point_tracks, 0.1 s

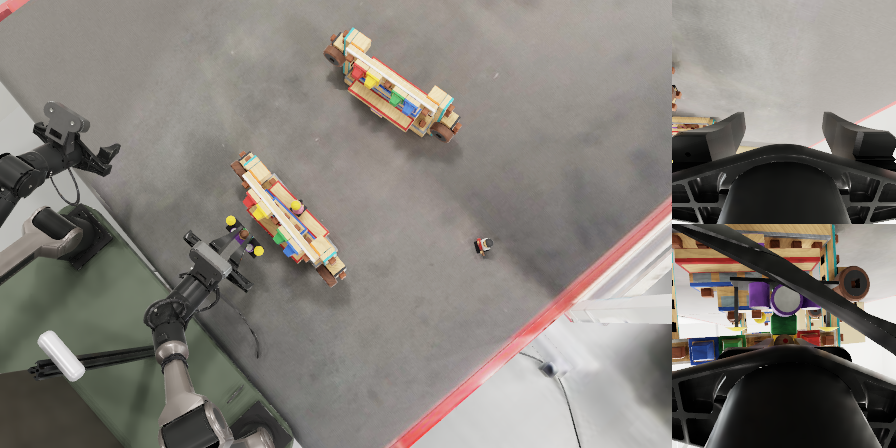R -186 24 1331, 58 -69 43, -78 -63 3, 19. L -475 -169 1321, 32 -40 86, -85 -53 7, 84. Camera 1498, 0 -14 -99
0: (202.8, 280.1, 1.279)
1: (250.3, 242.2, 1.331)
2: (235.3, 229.9, 1.332)
10: (54.4, 157.4, 1.218)
11: (74.1, 124.7, 1.325)
12: (117.4, 151.9, 1.318)

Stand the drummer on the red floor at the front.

0: (207.4, 276.1, 1.302)
1: (253.0, 238.3, 1.353)
2: (239.7, 227.9, 1.356)
10: (54.3, 157.5, 1.218)
11: (74.2, 124.8, 1.325)
12: (117.3, 151.9, 1.317)
